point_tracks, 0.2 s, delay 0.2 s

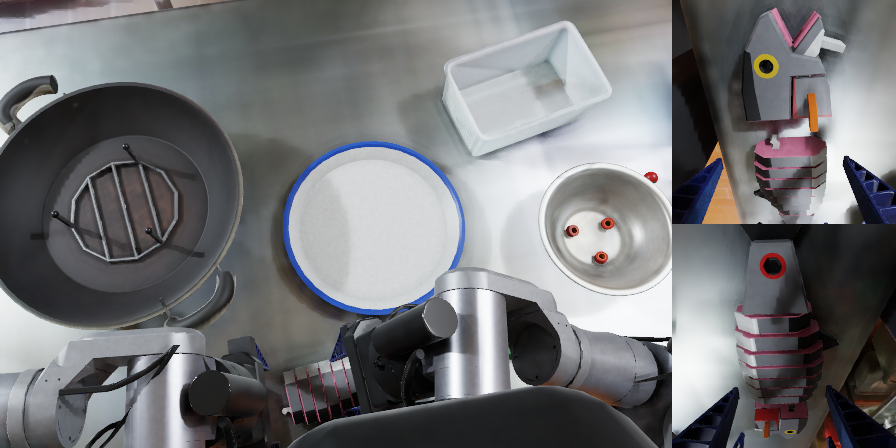R 10 213 748, -34 37 86, 24 92 -30, 66. L -89 238 739, 15 32 93, -19 -92 35, 93. Camera 838, 0 -31 -95
0: (380.2, 371.2, 0.644)
1: (335.4, 352.1, 0.761)
2: (351.3, 417.9, 0.735)
10: (239.5, 403.4, 0.627)
11: (261.9, 362.4, 0.759)
12: (274.5, 451.5, 0.719)

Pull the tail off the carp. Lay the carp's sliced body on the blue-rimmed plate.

0: (447.6, 351.8, 0.637)
1: (399.2, 339.3, 0.754)
2: (414.2, 393.6, 0.733)
10: (319.5, 384.3, 0.625)
11: (316.4, 346.1, 0.758)
12: (337.0, 439.1, 0.717)
